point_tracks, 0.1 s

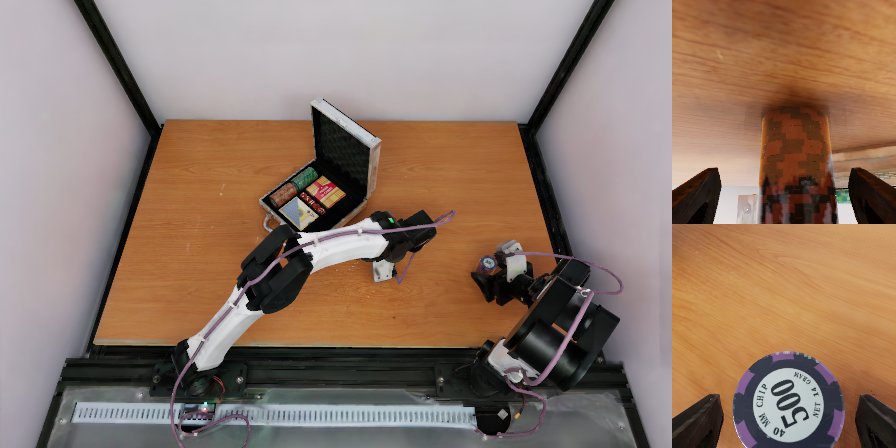R 361 108 994, -42 -30 86, 86 -42 28, 69. L 89 34 1043, -15 -9 98, -97 23 -12, 68. Camera 952, -1 -52 -85
0: (528.6, 291.0, 0.891)
1: (473.0, 277.6, 0.982)
2: (501.4, 260.8, 1.007)
10: (384.2, 244.2, 0.925)
11: (354.8, 241.5, 1.038)
12: (388.4, 233.5, 1.049)

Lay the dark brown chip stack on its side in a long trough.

0: (528.5, 291.1, 0.892)
1: (472.9, 277.9, 0.982)
2: (501.5, 260.9, 1.007)
10: (383.1, 244.3, 0.928)
11: (352.5, 241.1, 1.039)
12: (386.1, 233.3, 1.052)
